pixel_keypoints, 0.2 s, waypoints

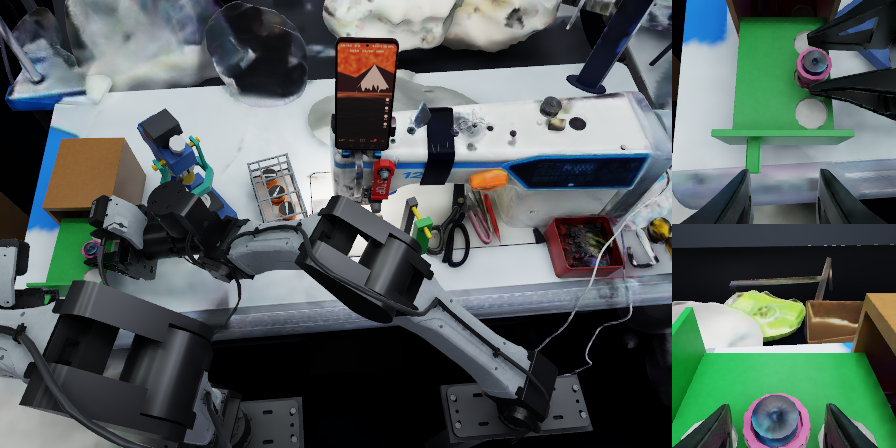R -371 38 809, -98 12 17, -3 -88 47, 45. L -404 99 707, -2 -23 97, 100 -3 1, 34. Camera 826, 0 -47 -88

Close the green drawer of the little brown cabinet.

R339507476260551471269489473 L155685525223610515187609513
